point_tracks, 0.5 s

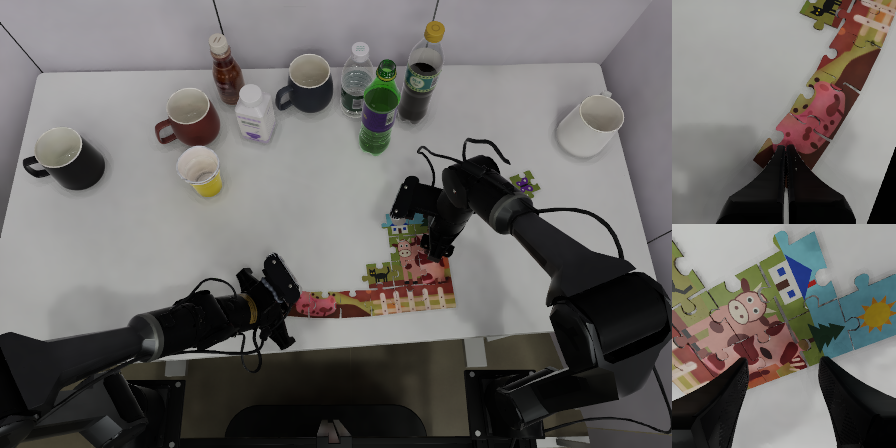R 179 21 864, -3 37 93, 36 -86 36, 57. L -83 136 838, 43 4 90, 55 78 -30, 0. Camera 848, 2 -35 -94
0: (453.2, 208.4, 0.752)
1: (429.7, 254.4, 0.850)
2: (442.1, 217.1, 0.877)
10: (246.9, 311.0, 0.730)
11: (291.3, 307.2, 0.835)
12: (285.3, 297.7, 0.841)

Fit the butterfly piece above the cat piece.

0: (490.8, 185.3, 0.759)
1: (457.3, 230.8, 0.858)
2: (479.6, 198.4, 0.883)
10: (243.6, 313.7, 0.734)
11: (286.4, 311.1, 0.841)
12: (280.4, 301.7, 0.847)
